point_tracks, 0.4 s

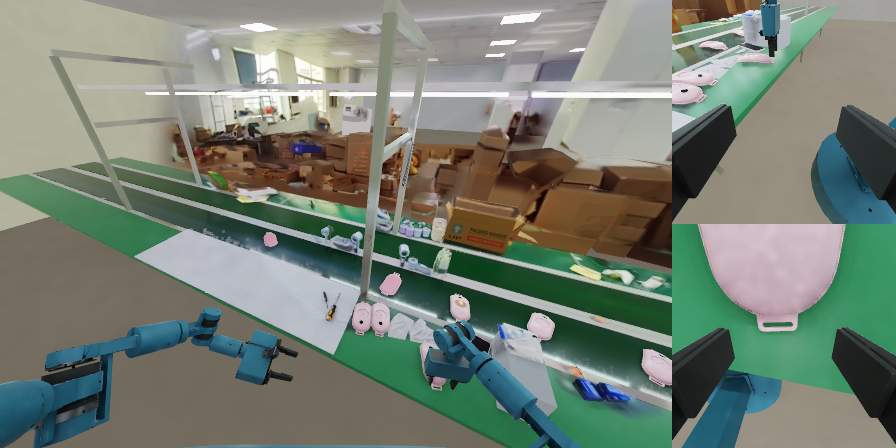R 378 569 821, 0 86 51, 98 9 -16, 68. L -148 467 753, 93 36 11, -9 50 -86, 68. Base. Camera 949, 1 -87 -50
0: (449.6, 363.9, 0.761)
1: (428.4, 379.8, 0.828)
2: (454.3, 384.9, 0.814)
10: (256.0, 354.9, 0.739)
11: (287.6, 380.1, 0.715)
12: (294.4, 352.4, 0.791)
base: (0.000, 0.000, 0.000)

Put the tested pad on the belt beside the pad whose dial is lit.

0: (447.3, 363.4, 0.763)
1: (426.4, 380.4, 0.828)
2: (452.0, 385.1, 0.815)
10: (256.0, 354.8, 0.739)
11: (287.6, 379.9, 0.715)
12: (294.4, 352.5, 0.791)
